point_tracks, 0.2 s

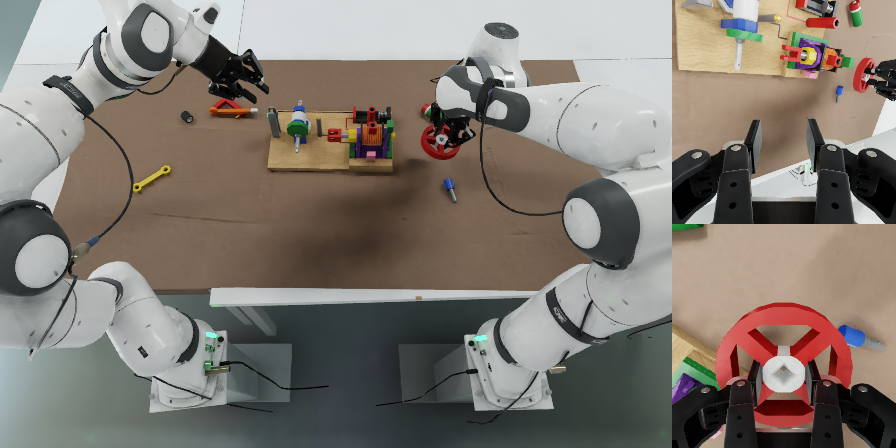R 286 -227 1124, -13 45 89, 61 74 -29, 38. L -178 -300 953, 60 32 73, 79 -38 -48, 39. Camera 1049, -2 -42 -91
0: (458.8, 109.6, 1.018)
1: (434.3, 132.9, 1.132)
2: (449.0, 147.6, 1.116)
10: (216.0, 62.0, 0.865)
11: (267.6, 86.6, 0.939)
12: (249.7, 100.2, 0.967)

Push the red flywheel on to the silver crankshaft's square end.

0: (451.8, 101.6, 0.985)
1: (429.5, 130.7, 1.093)
2: (434.2, 136.4, 1.087)
10: (215.3, 75.2, 0.858)
11: (269.5, 98.6, 0.921)
12: (253.1, 110.9, 0.956)
